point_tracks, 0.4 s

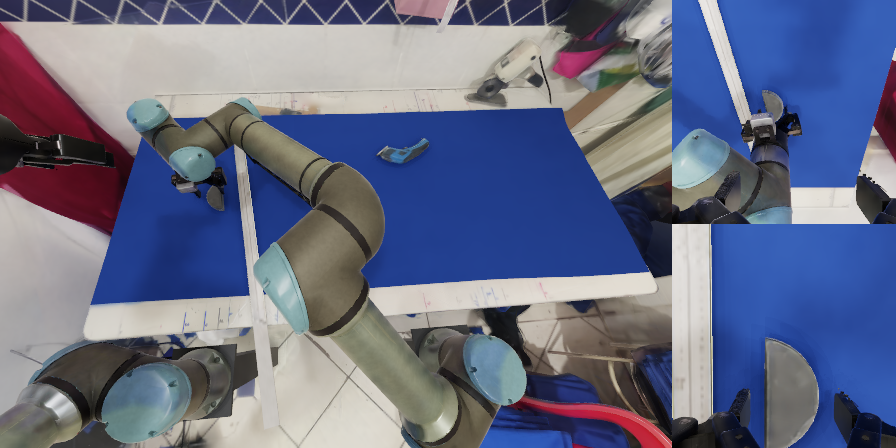R -402 -102 809, -3 41 91, -97 21 -13, 66. L -416 -102 414, -7 -6 100, -100 5 -6, 88. Camera 763, 4 -41 -91
0: (192.5, 169.3, 0.700)
1: (224.5, 189.6, 0.815)
2: (196.6, 194.7, 0.804)
10: (-13.6, 142.4, 0.295)
11: (47.2, 162.7, 0.411)
12: (116.9, 160.7, 0.418)

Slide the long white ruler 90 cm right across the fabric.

0: (191.0, 167.3, 0.673)
1: (222.3, 188.9, 0.787)
2: (197.5, 193.5, 0.778)
